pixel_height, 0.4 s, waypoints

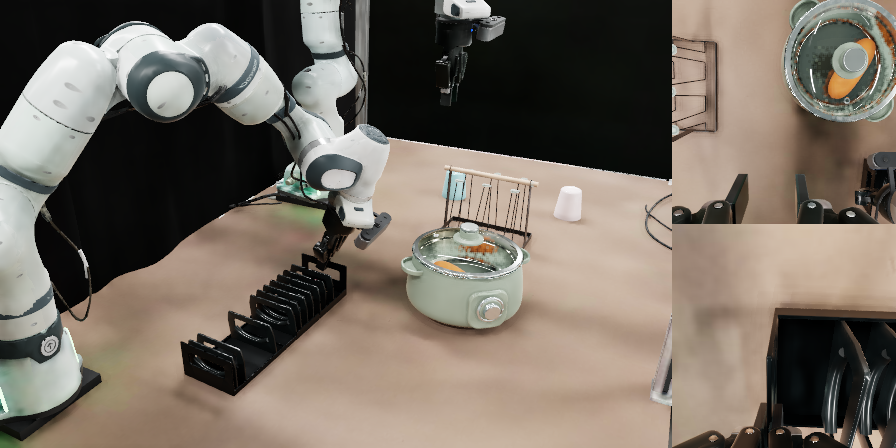R -30 691 1269, -30 94 18, -48 2 -87, 4. L 247 332 1366, 0 100 0, -47 0 -88, 36. Camera 761, 0 42 91, 100 0 0

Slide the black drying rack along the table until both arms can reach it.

R325263069499499500496 L449098429500500500501
